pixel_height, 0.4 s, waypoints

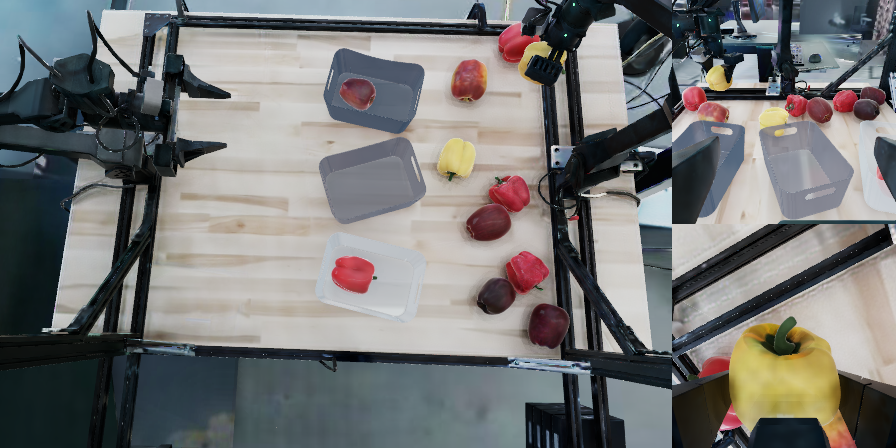R 422 854 526, 0 100 -1, -48 -1 -88, 71. L -186 678 318, 99 17 -2, -3 0 -100, 80. Camera 959, 0 98 21, 100 0 0

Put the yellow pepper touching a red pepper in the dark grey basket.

R554048154500500500459 L221120281500500500501
